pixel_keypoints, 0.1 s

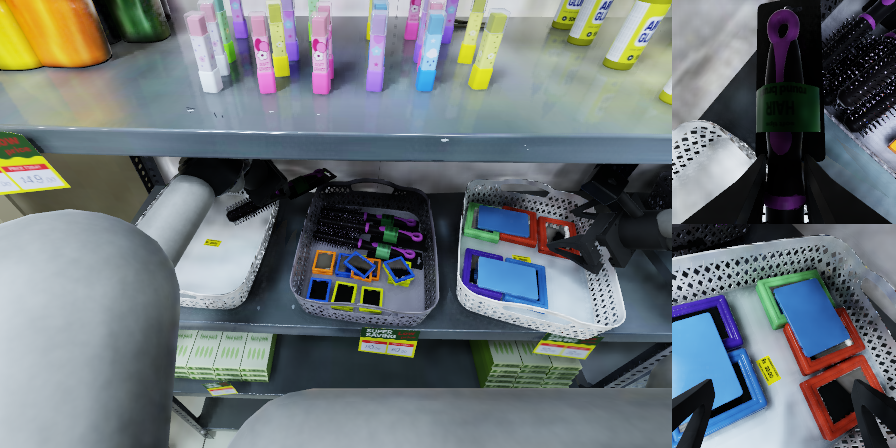R 400 10 574, -37 1 93, 69 -67 29, 86. L -110 -69 670, 38 21 90, 60 68 -42, 24. Base. Camera 547, 0 -70 -72

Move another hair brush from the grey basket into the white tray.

R817509500713542499745477502 L387433486426464505418454489 B500500500
